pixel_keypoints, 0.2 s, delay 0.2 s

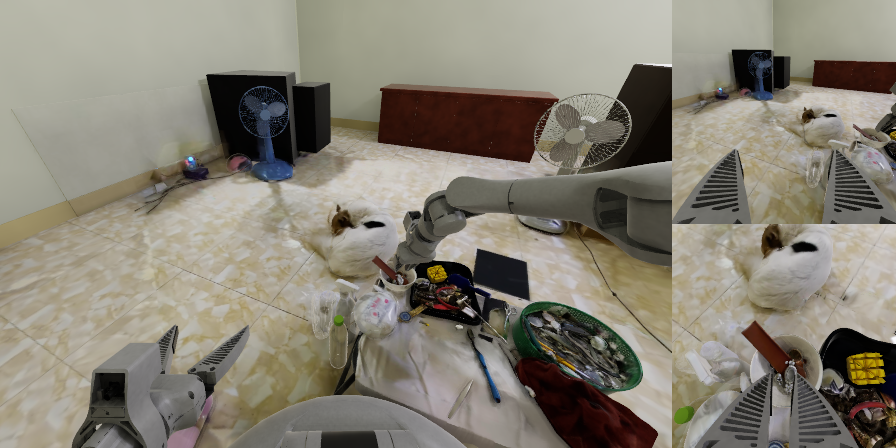R 214 142 880, -7 50 86, 99 -7 12, 27. L -226 195 487, 2 -23 97, 100 0 -2, 119. Base. Camera 711, 0 -84 -55

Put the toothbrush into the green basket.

R606571457584597458602595454 L334743500 B500500500
